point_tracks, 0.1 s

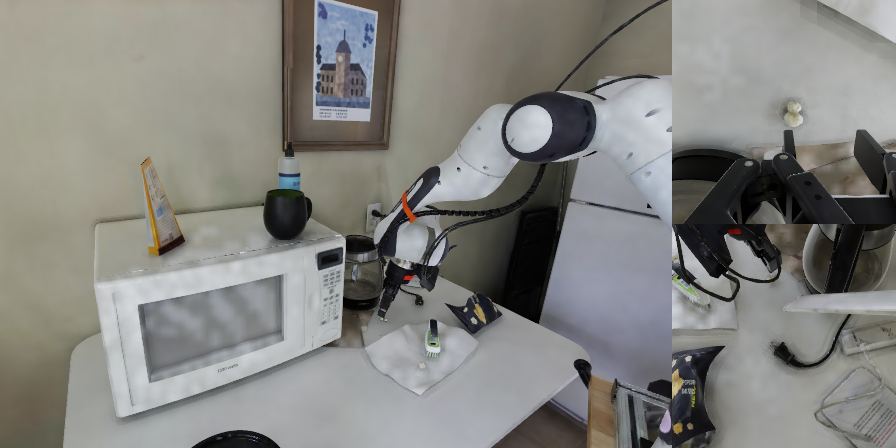R 144 257 1041, -27 89 37, -38 25 -89, 49. Camera 599, 4 -95 -30
0: (397.5, 276.3, 0.997)
1: (386.9, 304.3, 1.072)
2: (381.0, 315.3, 1.010)

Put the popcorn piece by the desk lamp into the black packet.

0: (396.7, 277.0, 1.004)
1: (385.2, 304.1, 1.081)
2: (379.2, 315.1, 1.019)
